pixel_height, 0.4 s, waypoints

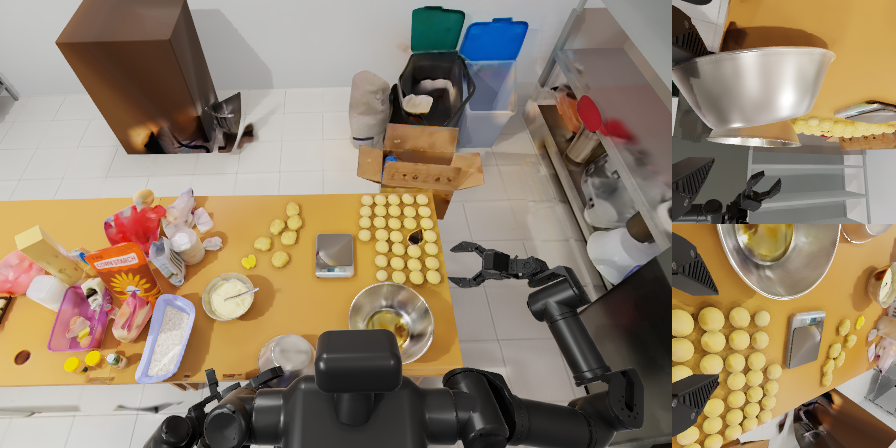R 339 1080 561, -65 67 36, 14 -36 92, 80. L -178 1192 259, 84 24 48, 21 -97 13, 88. Camera 1290, -1 83 55, 100 2 0

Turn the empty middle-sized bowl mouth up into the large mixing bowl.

R451265210500500500499 L281360149507493487439
